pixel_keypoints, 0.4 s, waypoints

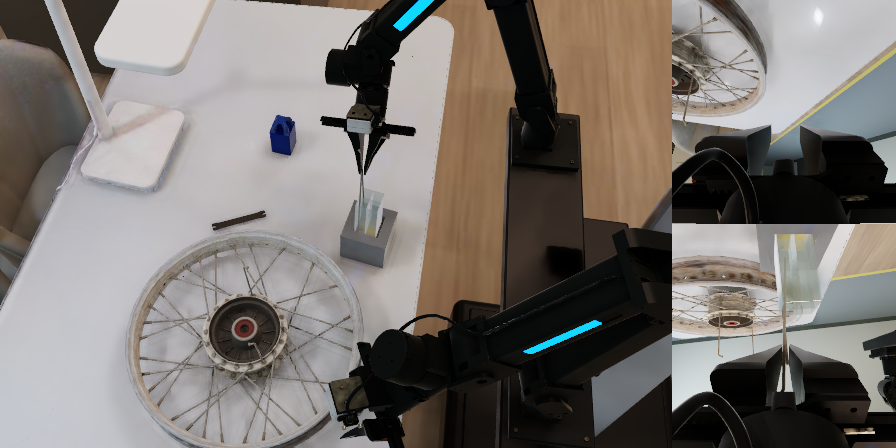R 48 -101 1245, -14 99 7, 97 15 -21, 2. L 13 283 977, -66 54 51, 27 82 -51, 25. Camera 1218, 0 -53 -85

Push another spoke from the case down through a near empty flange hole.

R540209374520320379530322379 L569743500514821499505771501
